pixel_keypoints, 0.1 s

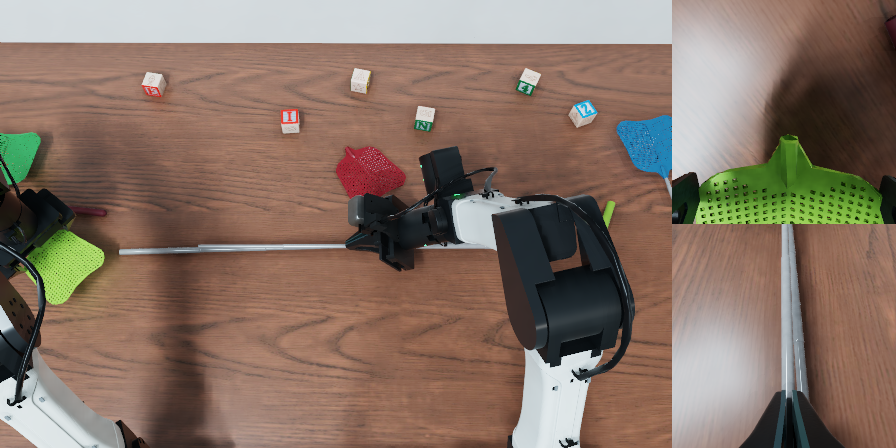R 28 31 926, -83 22 51, 1 -91 41, 6. L -454 34 903, -8 35 93, 62 -72 32, 86. Camera 893, -2 -41 -91

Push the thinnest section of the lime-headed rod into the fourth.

R587532473517563477517543475 L185502501249514497191573505
